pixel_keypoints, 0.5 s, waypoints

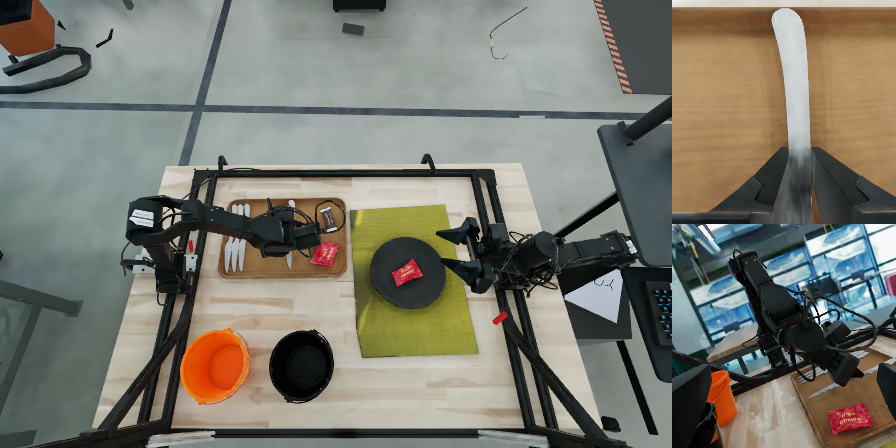R 241 52 728, -98 -20 -4, 10 -67 73, 80. L -135 11 978, 2 -24 97, 100 -2 -3, 10. Camera 919, -2 -44 -90

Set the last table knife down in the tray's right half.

R657550500 L449524509459507509453507508
